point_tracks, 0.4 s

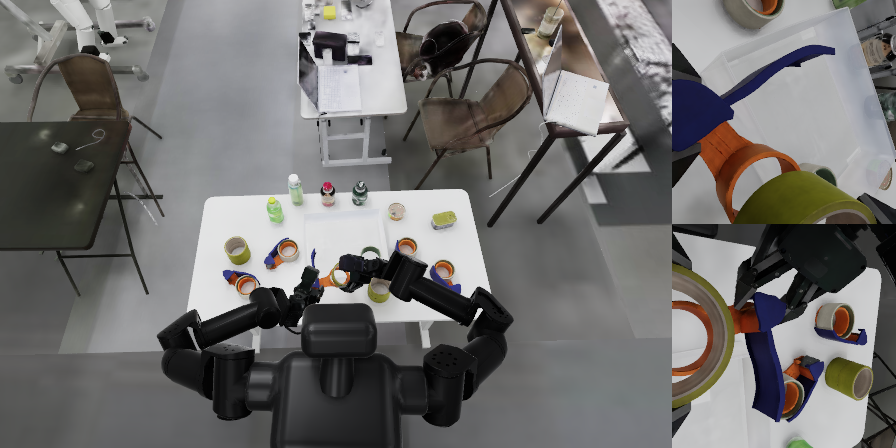R 20 179 1366, -65 21 73, 7 -94 32, 90. L -79 228 1410, 26 -20 94, 91 38 -17, 43. Camera 1474, -2 -49 -87
0: (365.6, 270.4, 1.278)
1: (340.7, 289.9, 1.348)
2: (342.6, 259.3, 1.384)
10: (303.4, 298.9, 1.296)
11: (322.2, 289.8, 1.404)
12: (306.8, 282.7, 1.415)

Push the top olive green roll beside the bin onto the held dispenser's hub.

0: (362.0, 269.9, 1.287)
1: (337.9, 283.7, 1.363)
2: (338.9, 264.6, 1.386)
10: (303.4, 298.9, 1.296)
11: (316.9, 287.4, 1.408)
12: (312.0, 285.1, 1.411)
